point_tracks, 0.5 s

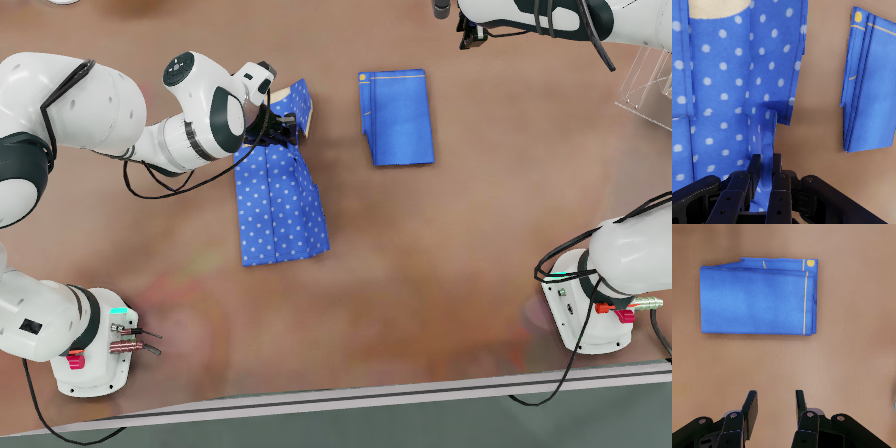R 258 -379 1103, 1 27 96, -10 -96 27, 38. L -104 -182 1205, 46 21 87, 88 -24 -41, 12. Camera 1202, -1 -27 -96
0: (479.0, -4.4, 0.987)
1: (466.8, 48.3, 1.095)
2: (462.1, 23.4, 1.111)
10: (256.9, 121.2, 1.102)
11: (294.7, 139.2, 1.199)
12: (282.5, 143.5, 1.212)

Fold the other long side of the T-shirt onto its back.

0: (479.0, -4.5, 0.987)
1: (466.9, 48.4, 1.095)
2: (462.1, 23.3, 1.111)
10: (229.6, 136.2, 1.145)
11: (277.4, 146.5, 1.223)
12: (271.8, 149.7, 1.236)
